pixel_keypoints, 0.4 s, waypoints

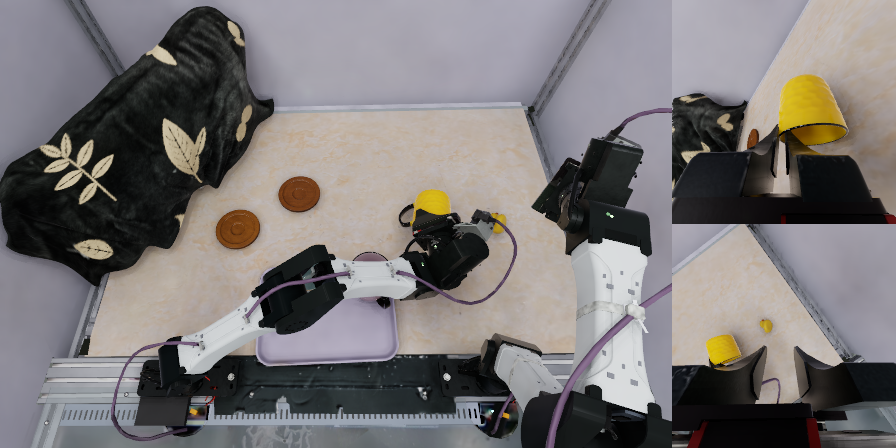R 413 -33 713, 42 -26 87, 82 51 -25, 44. L 200 -22 889, 9 -76 64, 60 55 58, 8. Camera 855, -2 -49 -87

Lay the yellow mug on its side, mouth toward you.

R728498500704459501740487499 L594546509592483497588477503
